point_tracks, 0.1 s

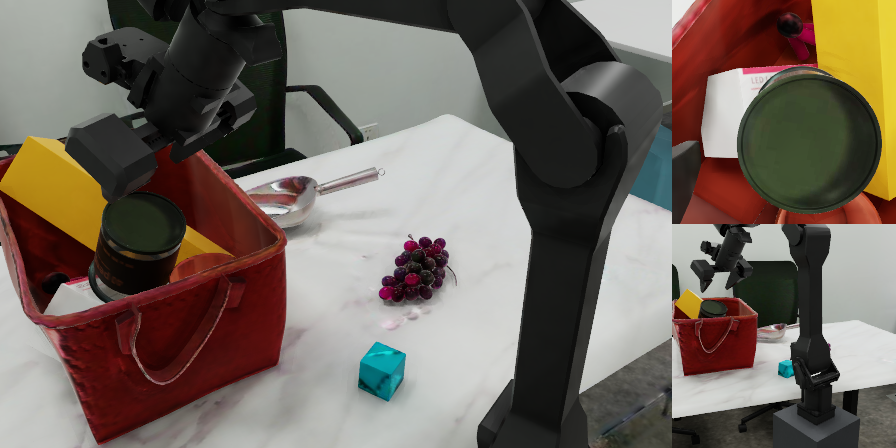R -180 -49 589, -52 54 66, 46 -47 75, 86. Camera 519, 0 -85 -53
0: (193.0, 85.3, 0.510)
1: (105.8, 196.6, 0.549)
2: (183.1, 151.1, 0.629)

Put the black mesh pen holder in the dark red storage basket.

0: (192.7, 58.6, 0.496)
1: (103.8, 174.9, 0.536)
2: (183.0, 131.1, 0.615)
